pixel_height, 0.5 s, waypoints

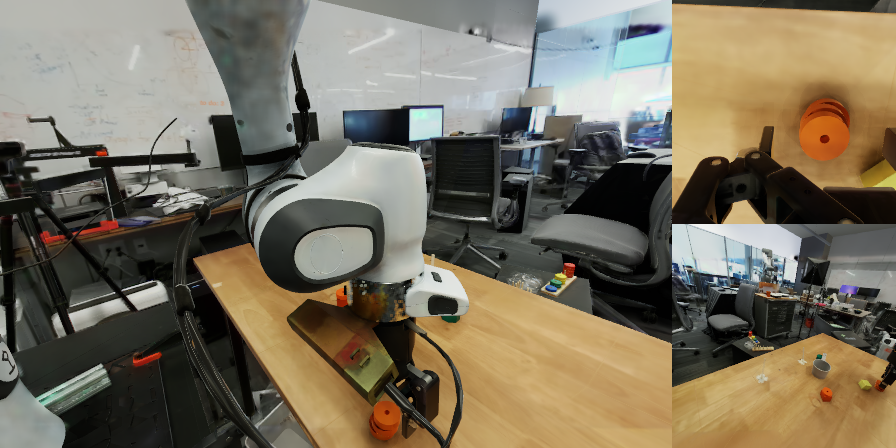R 44 364 299, -1 100 0, -62 0 79, 80. Camera 403, -2 31 95, 100 6 0

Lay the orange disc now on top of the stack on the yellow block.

R386409037500499500500
